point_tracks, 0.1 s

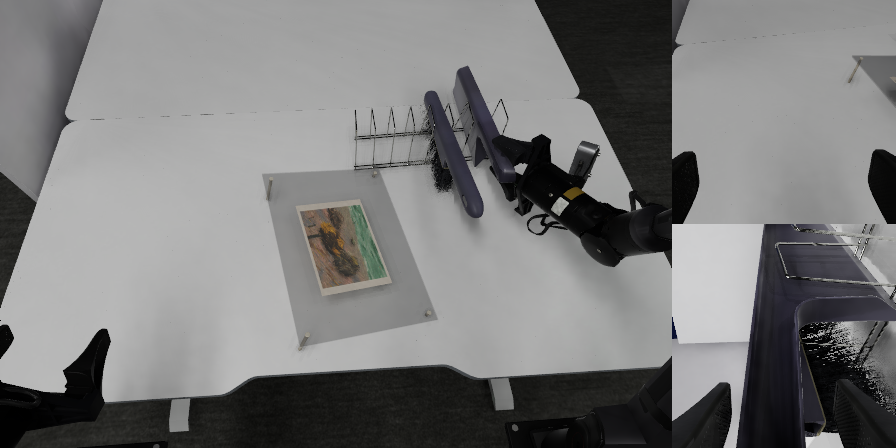R 289 -120 730, -47 -63 62, 15 64 75, 55. L -296 121 432, 1 -54 84, 100 7 4, 93. Camera 701, 0 -49 -87
0: (555.6, 195.8, 0.655)
1: (504.4, 138.8, 0.701)
2: (498.0, 171.7, 0.758)
10: (-37.3, 457.8, 0.331)
11: (106.6, 344.2, 0.434)
12: (-5.3, 337.6, 0.430)

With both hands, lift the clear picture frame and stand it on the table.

0: (558.0, 199.4, 0.649)
1: (506.2, 141.6, 0.695)
2: (499.6, 174.5, 0.753)
10: (-15.1, 418.2, 0.350)
11: (117.7, 321.5, 0.454)
12: (17.3, 310.7, 0.450)
